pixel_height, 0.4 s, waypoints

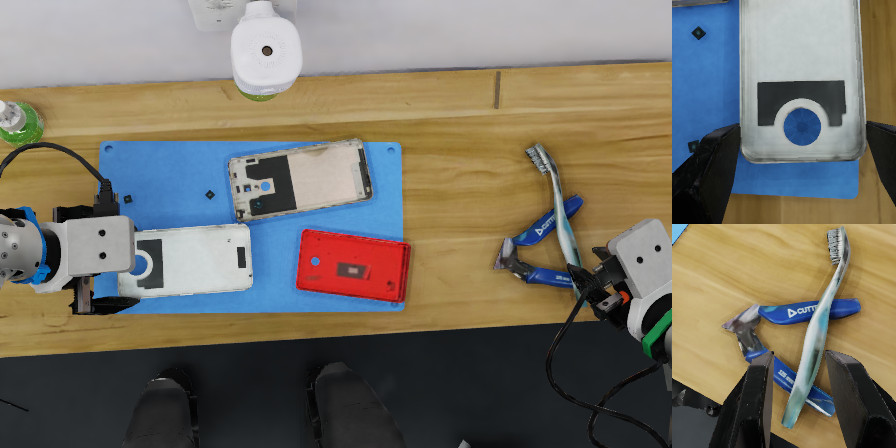R 309 790 104, -36 74 57, 86 2 51, 29. L -158 816 102, 58 81 4, 8 -1 -100, 69. Camera 864, 6 98 18, 100 -6 0

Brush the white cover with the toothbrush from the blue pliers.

R594270086498489499501 L129265047500500500459
